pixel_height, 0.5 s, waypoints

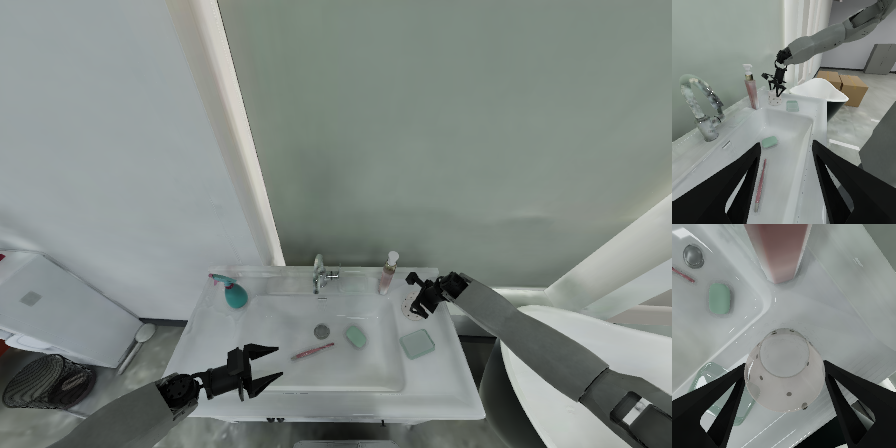R 324 826 403, -26 94 21, 64 0 77, 88. L -149 665 159, 92 17 34, 34 -1 -94, 59. Base. Camera 1039, 1 71 71, 100 -1 0

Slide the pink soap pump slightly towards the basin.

R419299232501500499502 L276362374500500500501 B500500500
